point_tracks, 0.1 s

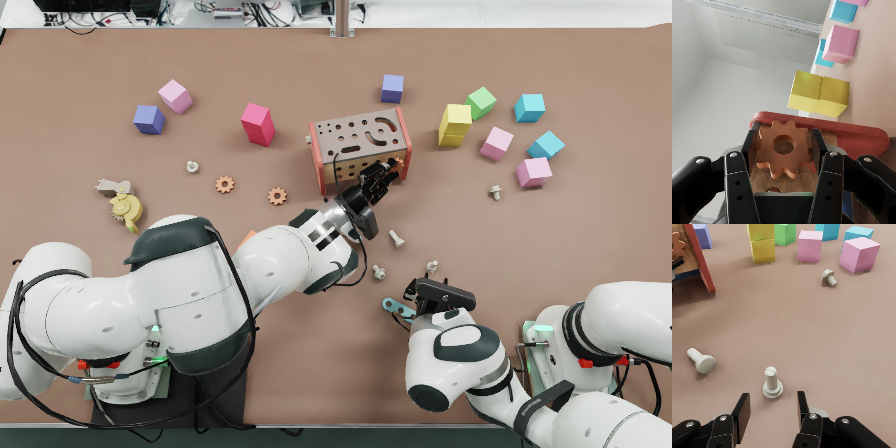R 243 138 978, 25 -46 86, 95 29 -12, 45. L 149 -144 1040, 76 -63 14, 20 45 87, 51. Camera 1040, 0 -35 -94
0: (433.4, 312.3, 0.875)
1: (422.4, 276.7, 0.981)
2: (448.3, 284.7, 0.974)
10: (358.3, 197.1, 1.023)
11: (394.2, 176.1, 1.071)
12: (392.1, 160.5, 1.009)

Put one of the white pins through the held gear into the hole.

0: (428.9, 314.0, 0.875)
1: (418.7, 277.8, 0.981)
2: (444.5, 286.1, 0.974)
10: (357.8, 196.2, 1.023)
11: (393.0, 170.9, 1.054)
12: (392.1, 164.1, 1.027)
